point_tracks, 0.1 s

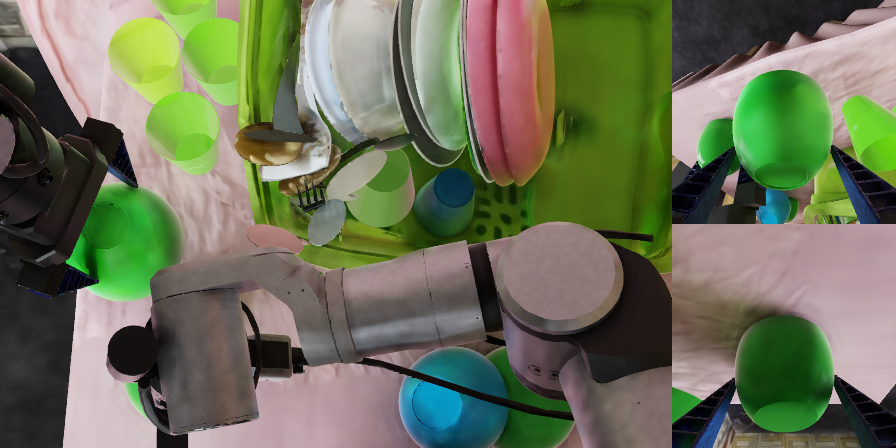R -174 156 917, -20 23 95, 4 97 -22, 98. L -227 6 880, 20 28 94, 33 -92 21, 102. Camera 974, 0 -22 -98
0: (171.3, 365.0, 0.803)
1: (168.9, 316.8, 0.930)
2: (168.5, 431.7, 0.904)
10: (48.6, 191.5, 0.767)
11: (132.1, 174.0, 0.893)
12: (85.3, 286.9, 0.867)

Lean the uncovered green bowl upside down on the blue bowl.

0: (170.7, 364.5, 0.799)
1: (168.2, 335.7, 0.922)
2: (167.9, 411.1, 0.905)
10: (48.4, 191.4, 0.767)
11: (124.5, 192.0, 0.888)
12: (93.1, 267.6, 0.871)
